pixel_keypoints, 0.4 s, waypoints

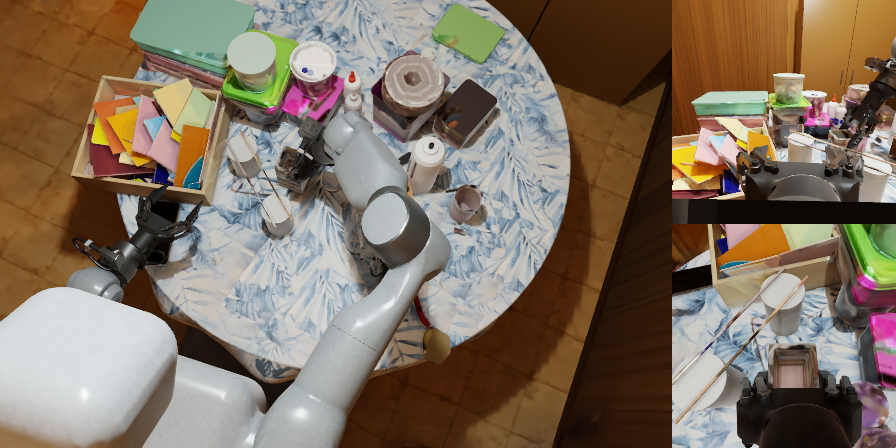R -104 -141 1409, -43 11 90, 38 -88 29, 64. L -335 -66 1273, 46 -73 51, 88 45 -16, 89. Camera 1391, 0 -30 -95

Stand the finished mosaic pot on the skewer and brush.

R458377401437394418451375408
